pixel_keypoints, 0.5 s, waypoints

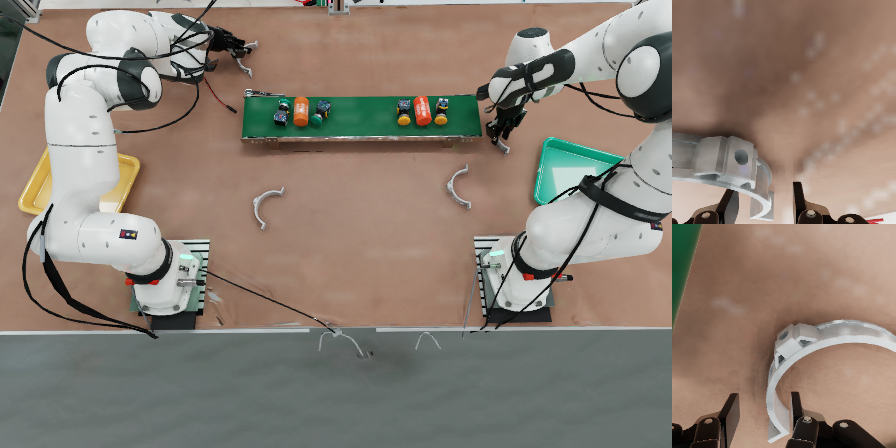R 546 -284 1148, 15 55 82, 89 -44 13, 42. L -335 -654 1273, 58 -22 78, -58 -78 22, 42. Camera 1068, -1 -27 -96

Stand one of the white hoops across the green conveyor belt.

R670333515653383513670371513 L383227502407230501414244503
